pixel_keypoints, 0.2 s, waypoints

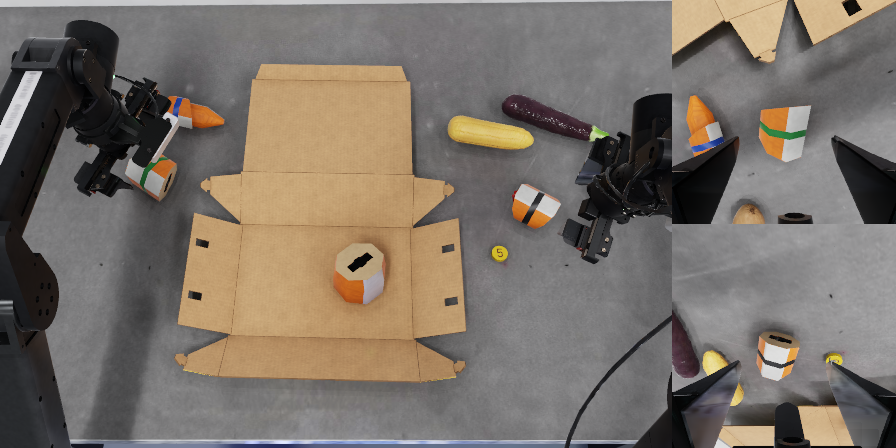R 319 -22 858, -18 17 97, -39 89 -23, 74. L -272 -91 895, 14 31 94, -46 86 -22, 81. Camera 848, -1 -46 -89

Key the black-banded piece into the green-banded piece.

R791440511743435510720517504 L273336512287443506329365510
